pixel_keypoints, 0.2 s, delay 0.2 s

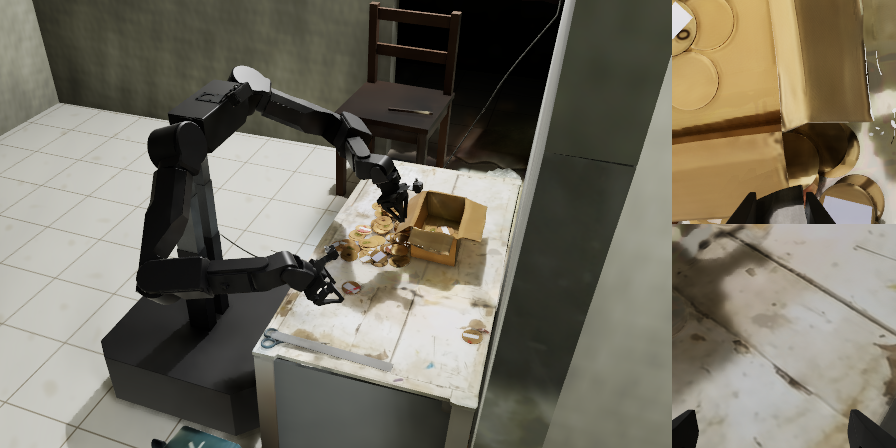R -2 174 1639, 72 40 57, 31 54 -78, 67. L 203 -21 1932, 39 85 34, -45 50 -74, 22. Camera 1210, 0 -83 -56

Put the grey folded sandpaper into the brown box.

R465575500494583502505617498 L570429507583483510586475507
